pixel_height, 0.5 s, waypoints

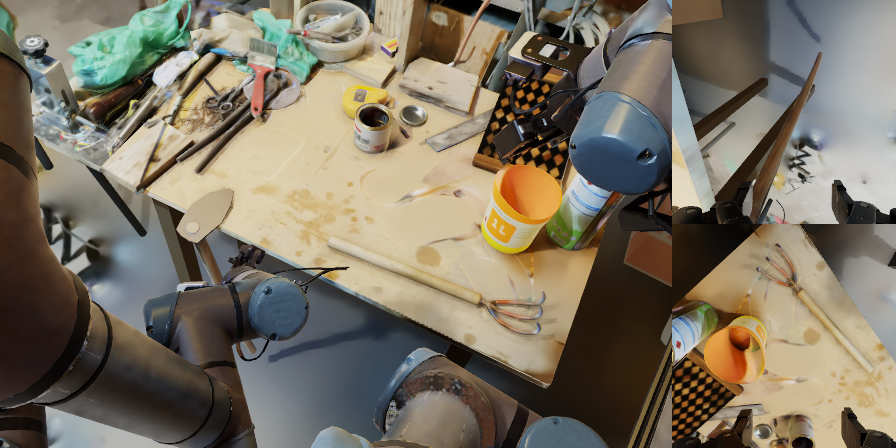R 277 544 509, -13 93 35, -92 2 -39, 73. L -138 883 484, -35 76 54, -40 40 -82, 66. Camera 861, 5 82 57, 100 -6 0

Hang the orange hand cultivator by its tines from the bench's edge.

R464200210489450491487 L289221078522534442499
